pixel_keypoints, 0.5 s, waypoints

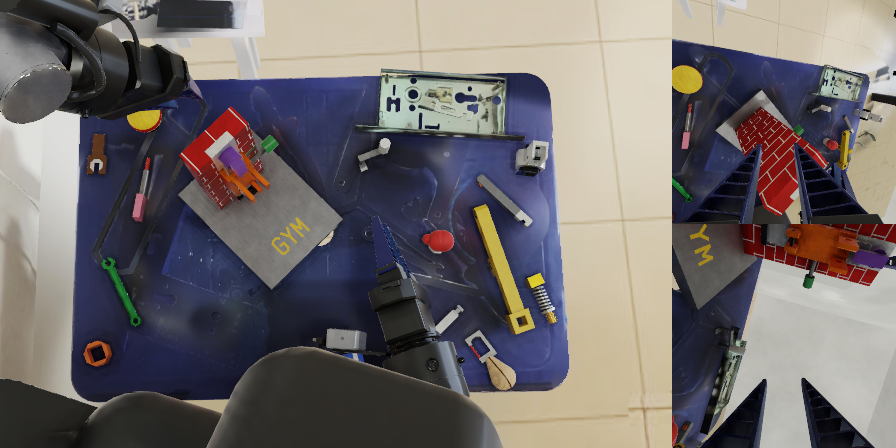R 55 5 1043, -32 -88 34, -31 -24 -92, 36. L -178 -148 973, 39 -3 92, 89 -23 -39, 34. Camera 1166, 0 -18 -98

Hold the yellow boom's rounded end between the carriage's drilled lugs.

R604660505577547520590513521 L284293500370301499329323501
